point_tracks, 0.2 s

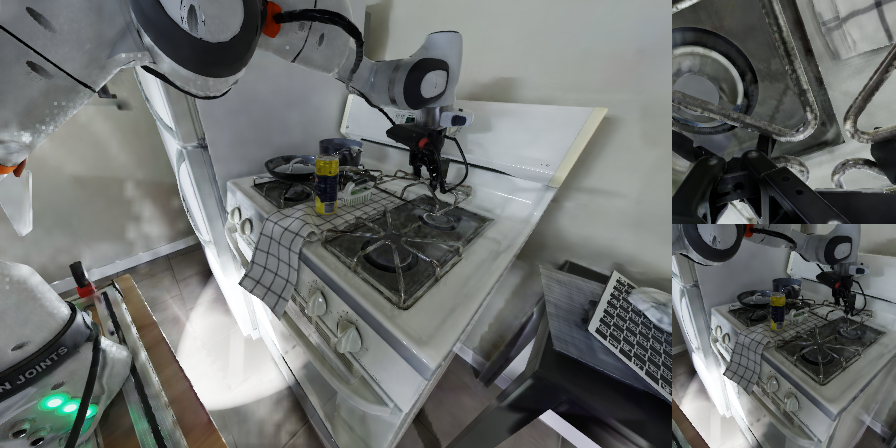R 269 -121 649, 13 79 60, -29 -55 79, 74. Camera 282, 4 -85 -53
0: (429.3, 144.3, 0.577)
1: (434.2, 190.8, 0.612)
2: (415.3, 178.4, 0.686)

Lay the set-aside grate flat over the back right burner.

0: (444.4, 149.5, 0.544)
1: (446.1, 195.0, 0.591)
2: (433.3, 187.7, 0.635)
